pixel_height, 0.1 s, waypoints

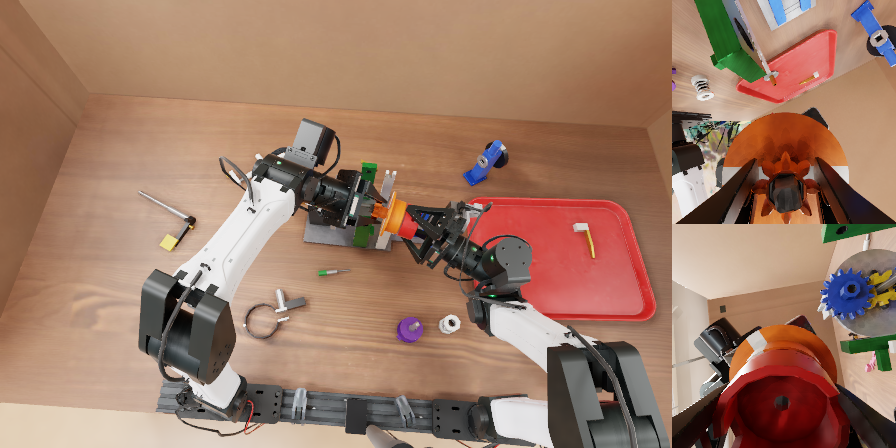R 144 649 290, -83 -3 55, -14 98 -15, 63. L 89 647 308, 84 54 -4, 30 -39 87, 37. Camera 868, 1 92 40, 100 -2 0

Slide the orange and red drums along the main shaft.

R406221220500499499485 L380212221498501499484
